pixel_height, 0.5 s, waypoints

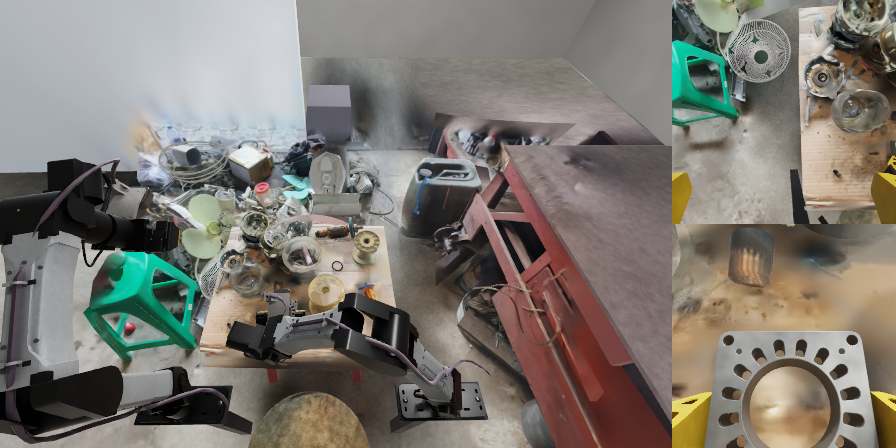R -142 810 326, -2 68 73, 100 0 3, 73. L -404 518 377, 1 88 48, 100 0 -1, 94. Camera 829, 1 78 63, 100 -1 0

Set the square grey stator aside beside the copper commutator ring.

R284315019500501500518 L148239312
